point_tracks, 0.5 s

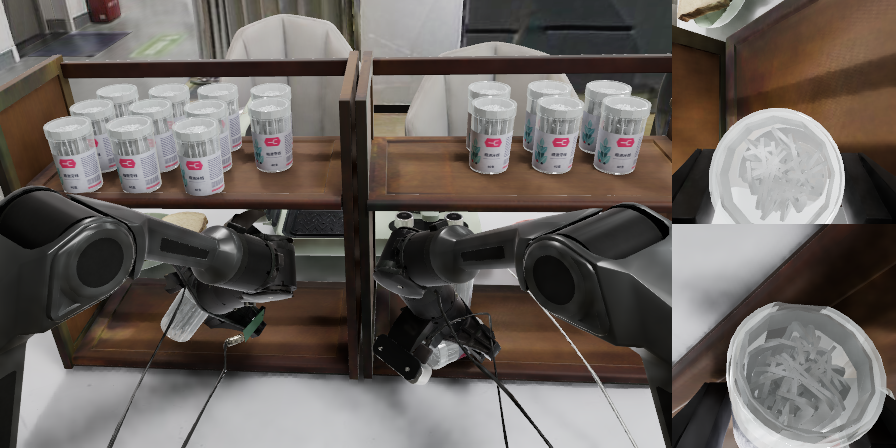R 165 153 845, 41 52 75, -63 -43 64, 53. L -190 105 844, -55 27 79, 70 67 26, 54. Camera 604, -3 -86 -50
0: (431.6, 300.1, 0.755)
1: (479.5, 353.1, 0.822)
2: (438.4, 323.4, 0.869)
10: (232.5, 284.9, 0.749)
11: (215.2, 319.2, 0.853)
12: (173.7, 284.2, 0.834)

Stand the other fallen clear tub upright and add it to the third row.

0: (431.3, 299.8, 0.756)
1: (475.5, 350.1, 0.826)
2: (441.2, 325.4, 0.865)
10: (225.3, 280.6, 0.750)
11: (230.7, 311.7, 0.861)
12: (185.8, 307.8, 0.842)
